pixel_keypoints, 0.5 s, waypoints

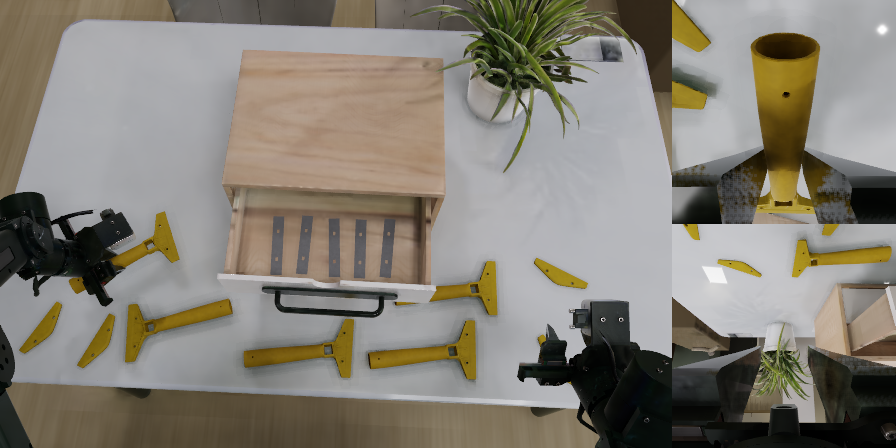R 309 146 735, 1 -43 90, -100 -1 0, 44. L -384 69 958, 29 13 95, -55 -79 28, 25. Camera 969, -1 -39 -92

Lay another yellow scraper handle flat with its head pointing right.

R770757498757663499705662499 L242552536296562522296587524
